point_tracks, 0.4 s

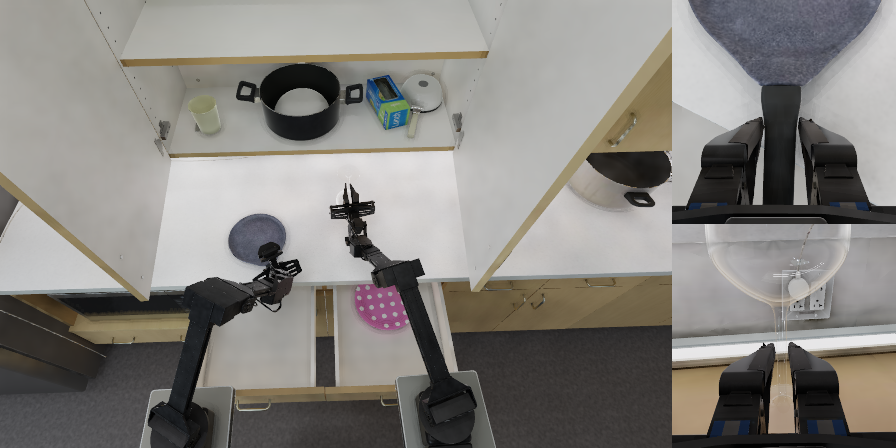R 42 -129 1304, -14 -83 54, -99 12 -6, 10. L -206 159 1253, -31 -5 95, 88 -39 26, 28. Camera 1179, -1 -54 -84
0: (353.9, 215.2, 1.240)
1: (352.5, 186.3, 1.305)
2: (344.0, 187.3, 1.303)
10: (279.8, 278.9, 1.139)
11: (280.5, 268.9, 1.259)
12: (267.1, 275.0, 1.247)

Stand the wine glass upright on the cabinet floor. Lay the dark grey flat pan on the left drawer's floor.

0: (356.2, 216.7, 1.192)
1: (353.3, 186.4, 1.256)
2: (347.4, 187.6, 1.257)
10: (277.4, 274.1, 1.095)
11: (274.3, 266.0, 1.211)
12: (268.5, 268.6, 1.206)
